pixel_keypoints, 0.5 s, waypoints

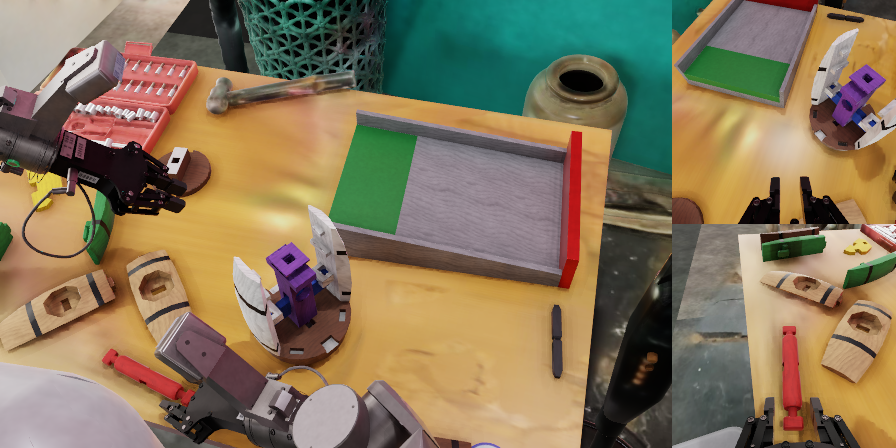R -175 191 766, -73 2 69, 47 -72 52, 33. L -186 -33 781, 79 33 52, 9 78 -62, 18. Camera 725, -8 -62 -78

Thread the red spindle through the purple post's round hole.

R405772516327774517353719513 L238399500339475502341442498
